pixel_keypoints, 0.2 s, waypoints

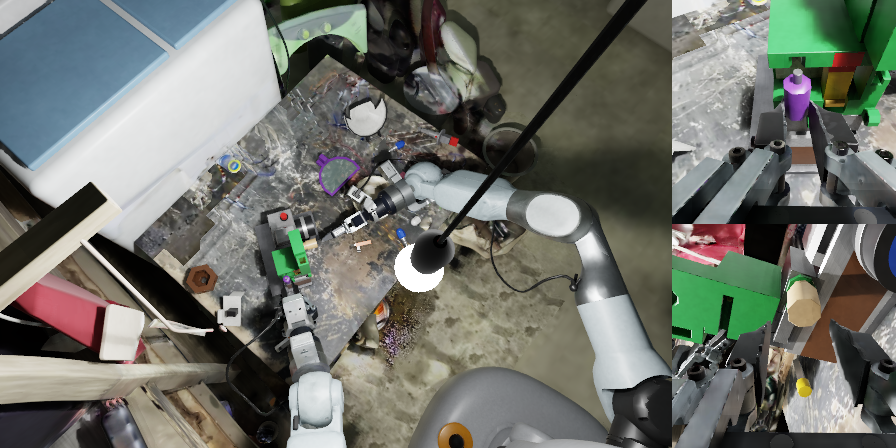R -27 37 1054, -86 51 -9, -8 3 100, 37. L -113 136 980, -27 -61 74, 96 -25 14, 14. Camera 1099, 0 -33 -94

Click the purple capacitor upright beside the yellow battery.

R530486500490522496489522503 L461644503456583501448586504
